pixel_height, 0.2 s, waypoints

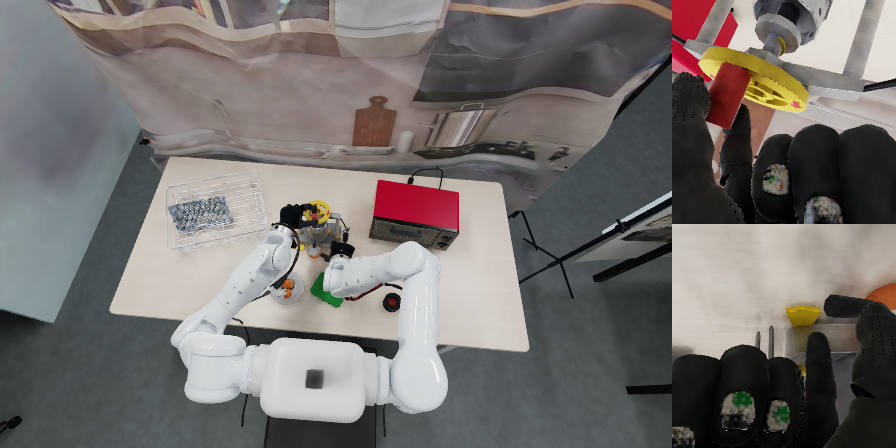R -4 1249 513, -60 79 16, -53 -24 -81, 30, tips -9 -135 194, -1 -177 190, -4 -127 90, 6 -125 86, 10 -127 69. L -57 1042 576, 80 57 16, -19 0 98, 17, tips -19 145 188, -16 164 178, -11 134 94, -1 132 79, 10 126 67. Camera 1305, 1 89 46, 100 -1 0

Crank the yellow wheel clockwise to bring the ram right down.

R330255057500500500502t501500500l500500500 L314217262500500500483t500501500r500500500
